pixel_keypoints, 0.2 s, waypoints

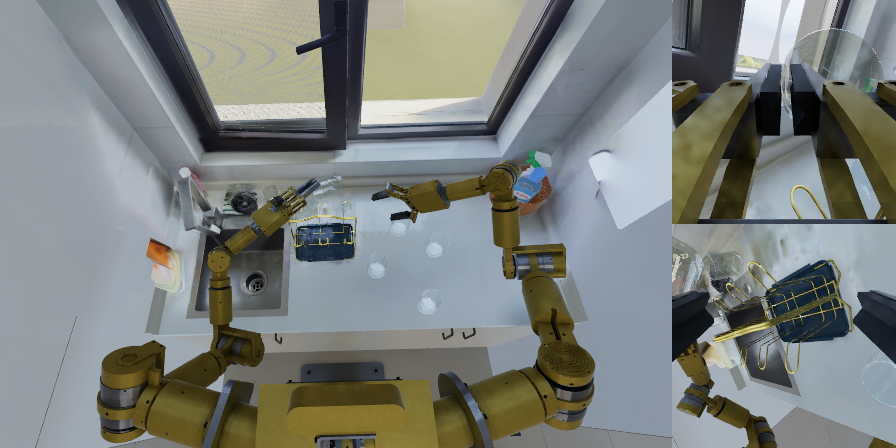R 147 -52 1116, -68 14 71, 63 60 49, 91. L -74 -131 1125, 76 -62 18, 60 57 -56, 6. Camera 1189, -2 -45 -89

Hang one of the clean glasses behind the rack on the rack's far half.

R561455498521443489537479494 L440475518468439505464435500
